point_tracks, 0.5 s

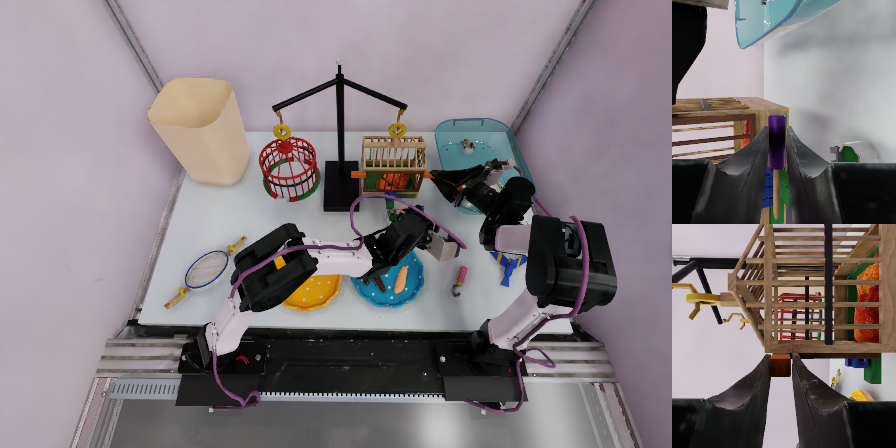R 251 -123 817, -62 -68 40, 3 49 87, 14. L 218 -33 851, 67 -45 59, 2 81 59, 11. Camera 849, -3 -51 -86
0: (474.3, 206.0, 0.768)
1: (438.1, 170.3, 0.802)
2: (434.9, 178.8, 0.831)
10: (393.6, 232.7, 0.780)
11: (418.7, 216.2, 0.860)
12: (420.3, 206.3, 0.842)

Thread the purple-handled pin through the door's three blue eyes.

0: (474.3, 205.9, 0.769)
1: (437.4, 172.0, 0.808)
2: (435.5, 177.0, 0.825)
10: (400.7, 227.7, 0.801)
11: (426.8, 206.7, 0.869)
12: (428.2, 201.0, 0.854)
